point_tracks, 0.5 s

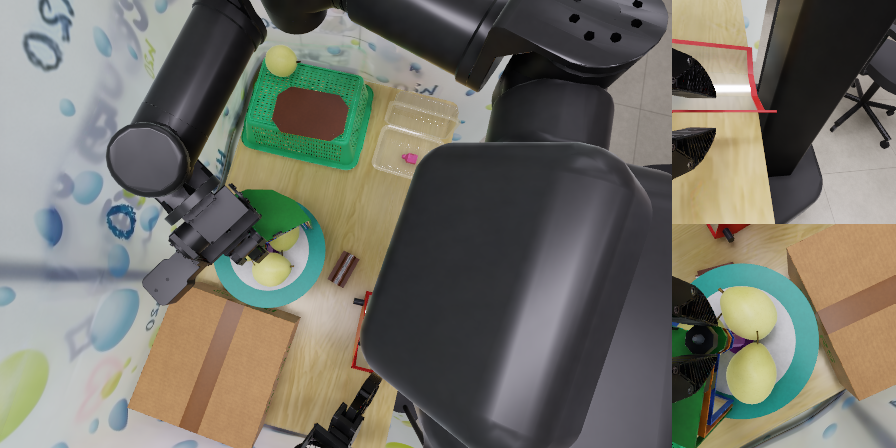R -158 40 665, -3 18 98, -71 -70 10, 26. L 90 380 839, 54 -36 76, -18 84 52, 27. Camera 973, 0 -16 -99
0: (236.5, 235.8, 0.547)
1: (260.4, 253.6, 0.663)
2: (243.8, 236.7, 0.667)
10: (347.9, 423.0, 0.747)
11: (371.7, 389.2, 0.851)
12: (376.3, 377.4, 0.826)

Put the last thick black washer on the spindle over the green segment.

0: (238.7, 237.4, 0.563)
1: (264.4, 257.1, 0.678)
2: (243.1, 235.4, 0.684)
10: (347.8, 423.1, 0.748)
11: (371.7, 389.3, 0.851)
12: (376.3, 377.3, 0.826)
